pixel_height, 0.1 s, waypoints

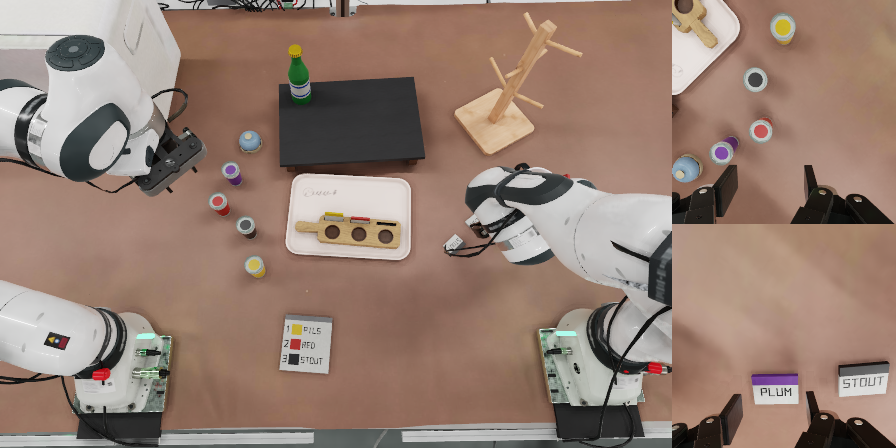R 346 998 384, -19 95 24, -78 1 -63, 58. L -323 776 393, -1 100 1, -71 0 -71, 58. Camera 1037, -1 94 35, 100 2 0

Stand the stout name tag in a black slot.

R477217047503477498501 L180177261499500500501
